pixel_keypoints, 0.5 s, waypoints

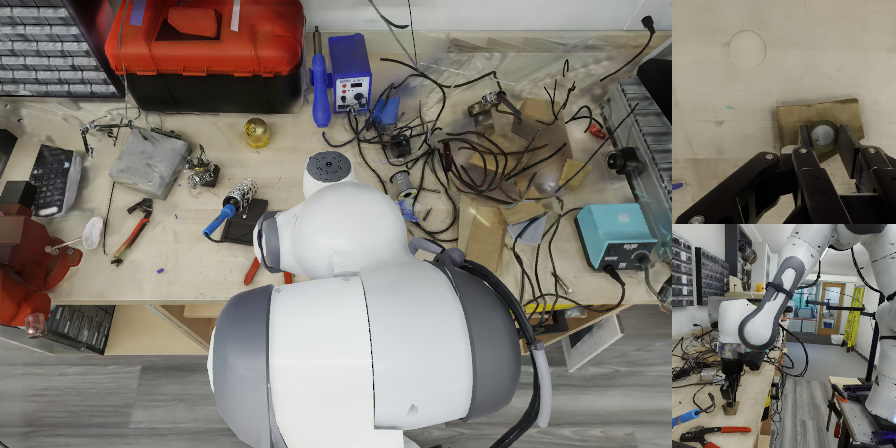R -13 60 985, -1 44 90, -100 1 -1, 25. Camera 936, 0 -45 -89

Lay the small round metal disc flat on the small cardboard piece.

R492505509497541506488541507
